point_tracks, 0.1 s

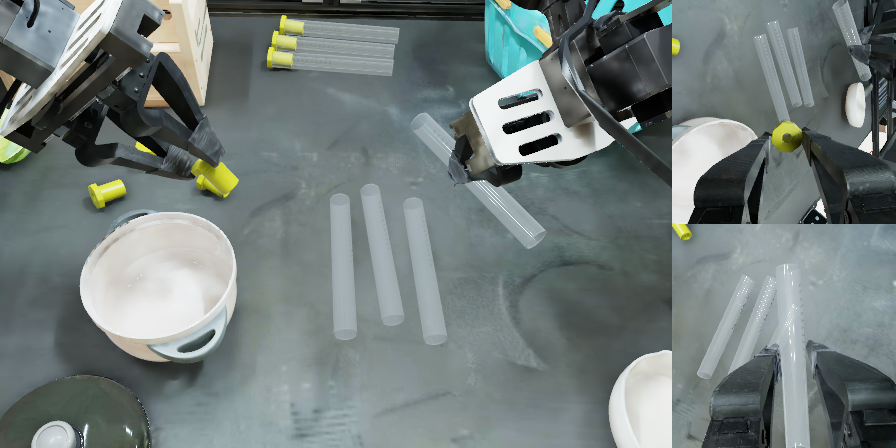R 106 -44 452, -41 22 89, 84 -29 46, 18. L -97 -45 403, 69 39 60, 72 -27 -64, 21. Camera 426, 2 -62 -78
0: (593.3, 106.2, 0.346)
1: (452.4, 173.5, 0.444)
2: (488.0, 161.7, 0.461)
10: (23.4, 63.6, 0.331)
11: (215.2, 149.2, 0.390)
12: (182.1, 169.5, 0.417)

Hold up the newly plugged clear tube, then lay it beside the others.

0: (605.4, 74.3, 0.342)
1: (463.5, 154.1, 0.438)
2: (479.5, 145.1, 0.449)
10: (32.4, 58.2, 0.341)
11: (221.0, 132.7, 0.397)
12: (207.8, 144.7, 0.411)
